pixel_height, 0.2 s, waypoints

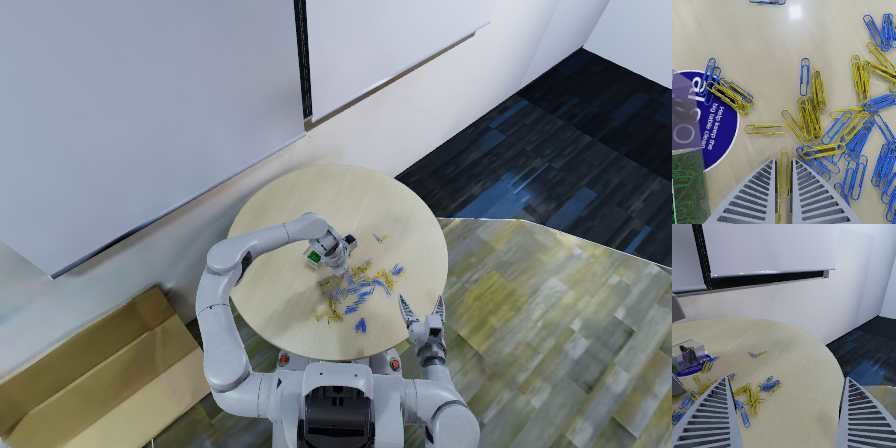R 276 1152 495, 3 34 94, 100 1 -4, 119. L 28 1297 658, 17 97 16, 68 0 -73, 15. Camera 1317, 0 83 56, 100 0 0

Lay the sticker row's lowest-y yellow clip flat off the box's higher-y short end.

L342273018499499500501
